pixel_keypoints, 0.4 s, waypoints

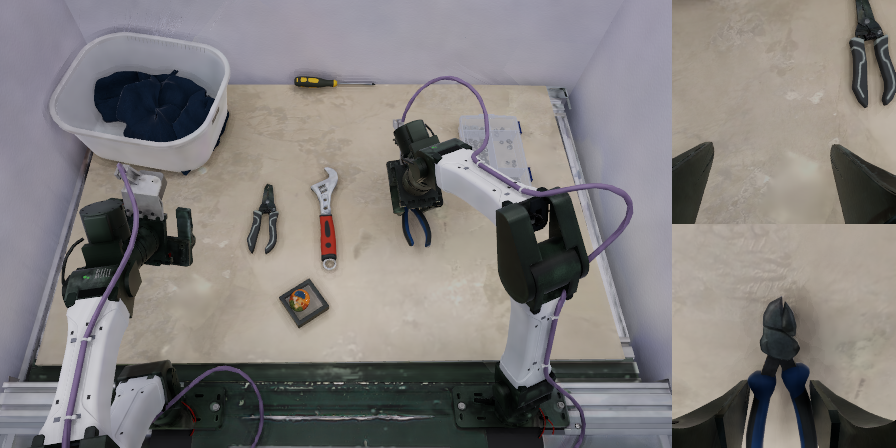R 155 -37 1067, -5 11 99, 99 -14 7, 46. L -305 20 920, 12 -41 91, 99 13 -7, 87. Camera 962, 1 -49 -87

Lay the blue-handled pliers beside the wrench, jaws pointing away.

R577466532564471532573470528 L300564500361522499302509500
